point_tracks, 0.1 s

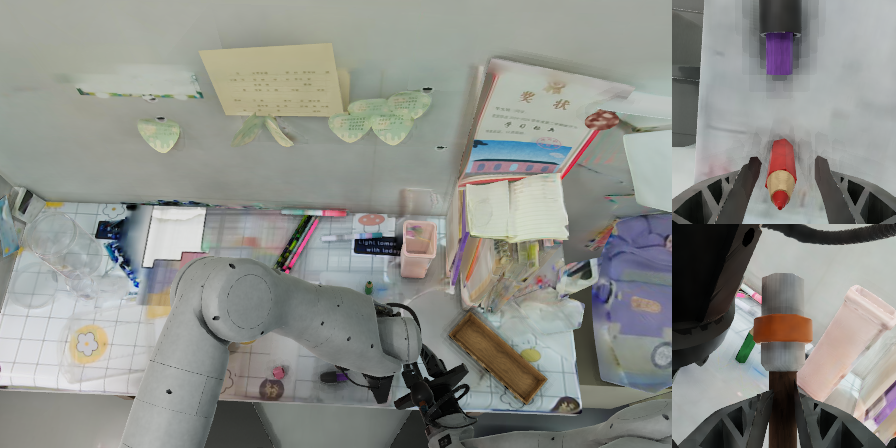R 143 225 1126, -28 -73 62, 79 -54 -28, 15. L 75 293 1175, 0 41 91, -9 -91 41, 38. Camera 1227, -1 -41 -91
0: (435.5, 399.8, 1.052)
1: (403.5, 346.5, 1.131)
2: (418.7, 337.6, 1.122)
10: (377.6, 359.1, 1.066)
11: (371.9, 356.9, 1.187)
12: (375.1, 386.1, 1.163)

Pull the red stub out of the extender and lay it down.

0: (435.3, 399.9, 1.052)
1: (406.6, 344.7, 1.129)
2: (415.3, 339.6, 1.123)
10: (378.4, 355.5, 1.035)
11: (372.5, 353.7, 1.157)
12: (375.8, 383.7, 1.133)
